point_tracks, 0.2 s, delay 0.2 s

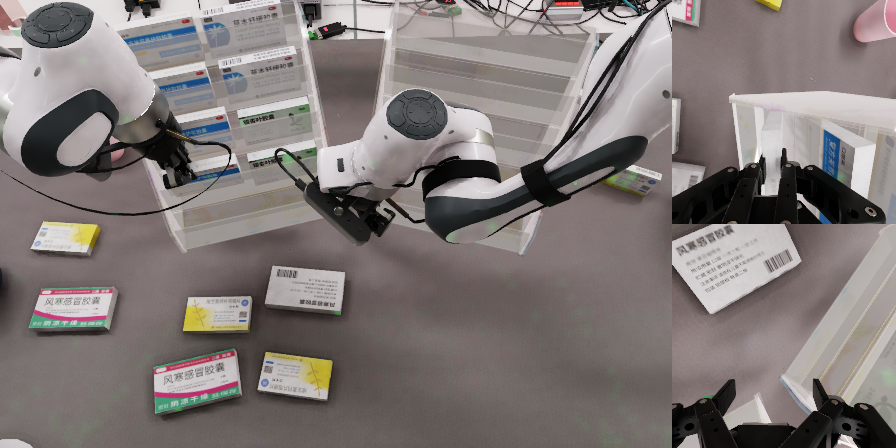R 15 -20 881, -23 31 92, -75 -66 3, 88. L -251 -91 812, 9 31 95, -24 -92 33, 19. Camera 799, -4 -52 -86
0: (362.6, 188.4, 0.771)
1: (366.2, 232.5, 0.879)
2: (322.0, 193.9, 0.883)
10: (157.2, 136.1, 0.698)
11: (186.8, 160.6, 0.818)
12: (189.9, 180.6, 0.805)

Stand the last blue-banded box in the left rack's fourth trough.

0: (360.4, 191.4, 0.779)
1: (364.4, 234.7, 0.888)
2: (320.6, 196.3, 0.892)
10: (156.7, 135.8, 0.696)
11: (186.6, 160.5, 0.816)
12: (189.6, 180.3, 0.803)
